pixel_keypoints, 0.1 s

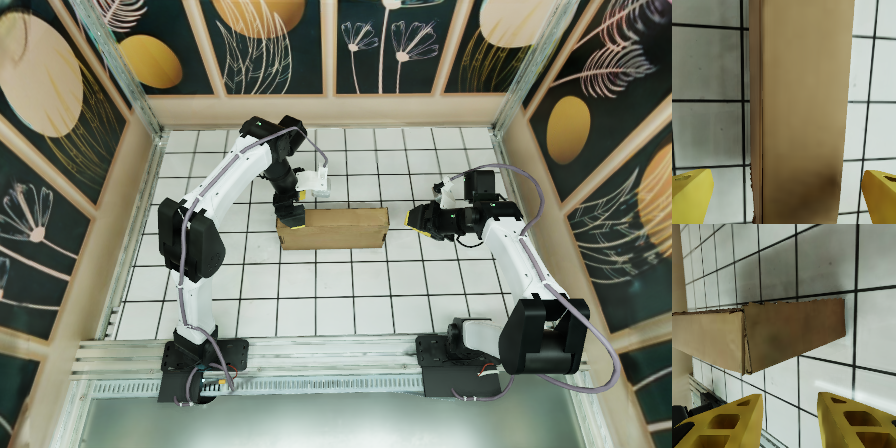R 185 0 896, -67 5 74, 70 34 62, 29. L -85 -36 901, 29 58 76, 4 79 -62, 79. Camera 951, 1 -49 -87

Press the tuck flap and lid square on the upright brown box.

R621496500569494497582506503 L445423485465500484467449488
